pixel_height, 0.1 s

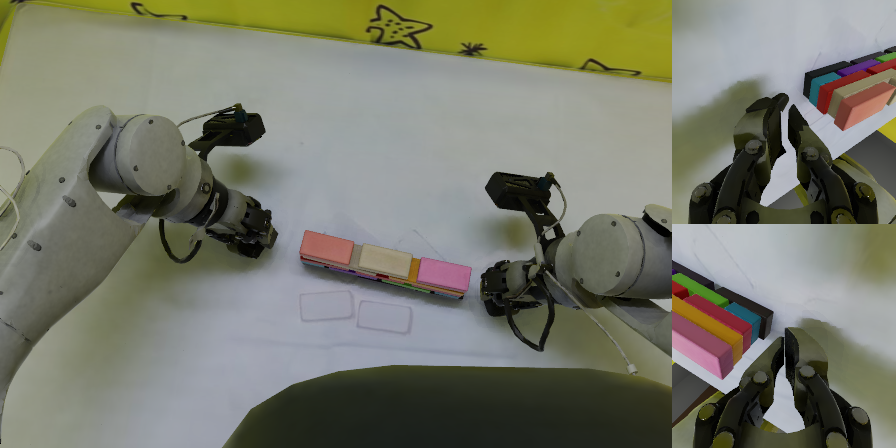R 179 995 185, -44 90 4, 90 44 4, 0. L -82 975 247, 50 86 -11, 84 -51 -19, 0. Camera 1014, 0 97 26, 100 0 0

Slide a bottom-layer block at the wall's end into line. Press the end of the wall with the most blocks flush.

R483292018499507503500 L275242028500500500500
